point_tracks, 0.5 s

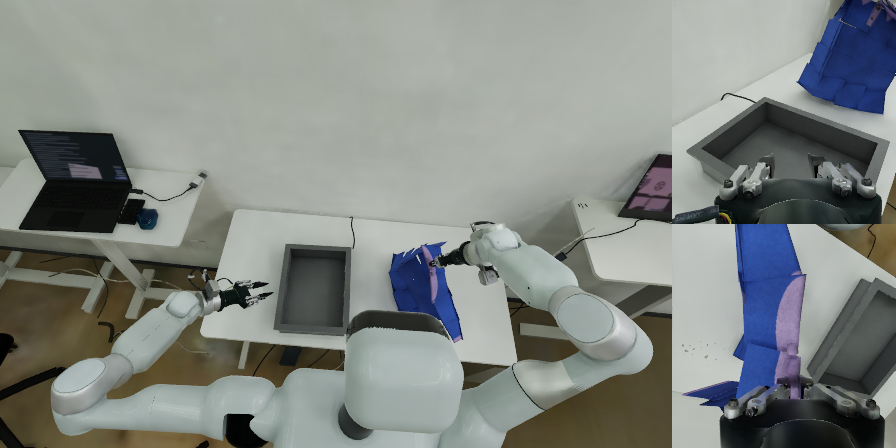R 307 128 1236, -36 25 90, -90 17 -41, 11. L -234 223 1315, 74 -8 67, 51 72 -47, 38. Camera 1452, 2 -56 -83
0: (454.8, 257.0, 1.128)
1: (434.9, 262.5, 1.242)
2: (427.1, 264.5, 1.229)
10: (236.1, 295.9, 1.234)
11: (271.5, 295.7, 1.301)
12: (264.5, 282.2, 1.328)

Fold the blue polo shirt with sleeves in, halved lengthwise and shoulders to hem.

0: (452.5, 264.3, 1.113)
1: (436.3, 269.9, 1.229)
2: (430.6, 269.3, 1.225)
10: (236.1, 295.9, 1.234)
11: (271.5, 295.6, 1.301)
12: (264.5, 282.3, 1.328)
